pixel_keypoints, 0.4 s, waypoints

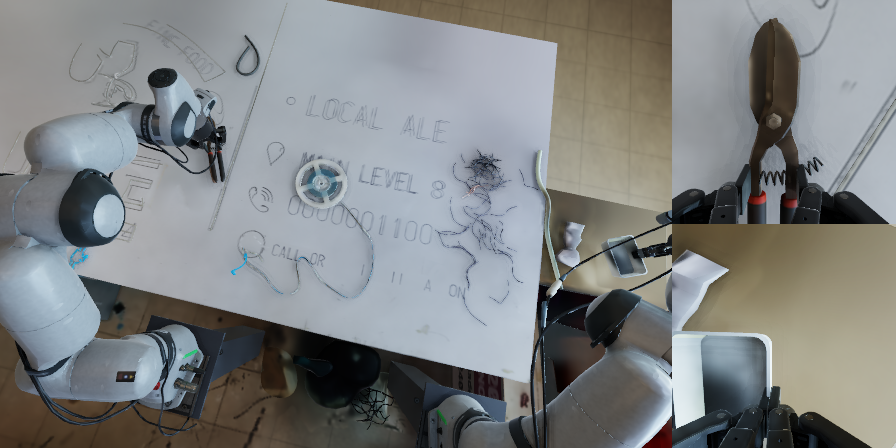R 905 91 1019, -11 26 96, 98 -13 14, 4. L -414 -257 1147, 0 26 97, 97 -24 7, 41. Camera 1076, 0 -25 -97

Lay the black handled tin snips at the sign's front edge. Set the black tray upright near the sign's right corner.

R840534503796547504800546502 L364354487380382487374384489
